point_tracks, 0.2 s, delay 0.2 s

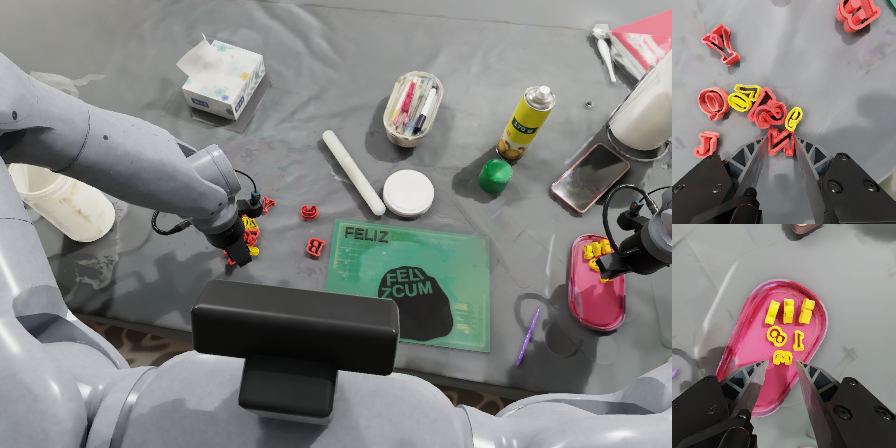R 504 91 881, 0 43 90, 97 -23 11, 31. L -194 52 912, 0 43 90, 56 75 -36, 31. Camera 864, 0 -43 -90
0: (651.2, 248.3, 0.773)
1: (599.9, 277.3, 0.879)
2: (625.4, 270.6, 0.884)
10: (218.9, 224.8, 0.803)
11: (239.7, 262.3, 0.903)
12: (226.7, 241.6, 0.921)

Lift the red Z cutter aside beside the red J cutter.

0: (647.6, 231.4, 0.730)
1: (595.2, 265.3, 0.835)
2: (619.8, 255.0, 0.843)
10: (197.5, 205.3, 0.765)
11: (219.9, 246.9, 0.864)
12: (210.4, 225.1, 0.883)
